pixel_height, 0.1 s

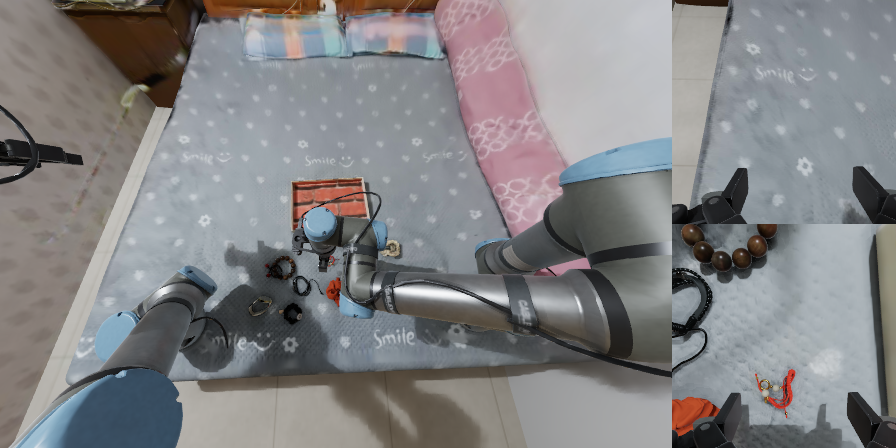R -21 702 146, 0 100 0, 8 0 100, 88. L -593 351 272, 0 88 48, 100 -4 6, 87. Camera 766, 2 94 35, 100 -2 0

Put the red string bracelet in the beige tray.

R326254060500501500460
